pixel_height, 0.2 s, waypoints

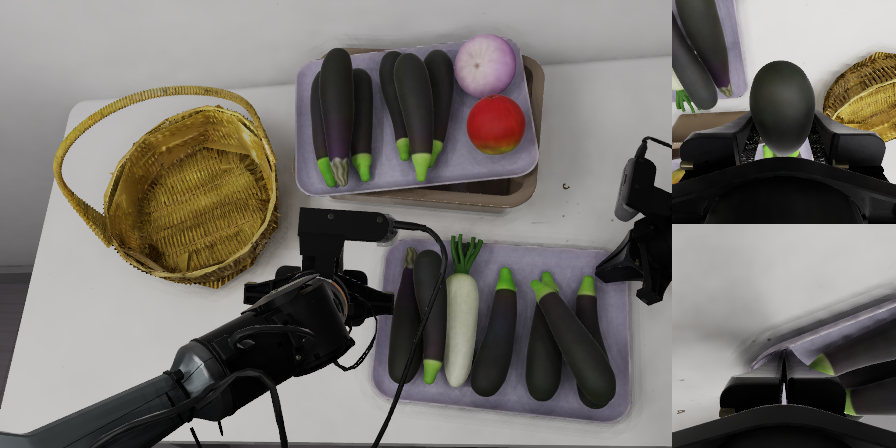R 199 845 316, -61 79 -3, -34 -30 -89, 0. L -129 693 259, -9 88 46, -99 -14 8, 39. Camera 863, -15 89 43, 99 17 0

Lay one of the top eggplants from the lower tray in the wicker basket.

L255266170500489511484
